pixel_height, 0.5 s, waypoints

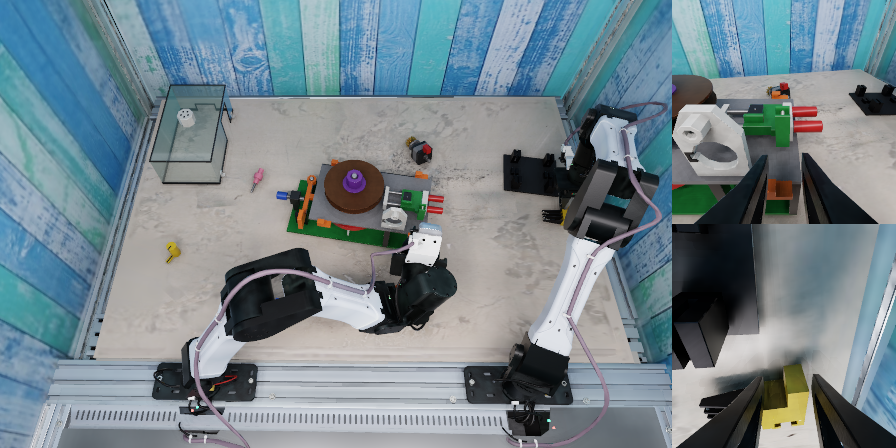R 534 924 574, 11 98 -17, 98 -13 -12, 34. L 157 822 445, 18 17 97, 98 -2 -18, 23. Camera 949, -1 87 49, 100 2 0

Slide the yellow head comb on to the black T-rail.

R572205022502500500501 L420233127500500500499
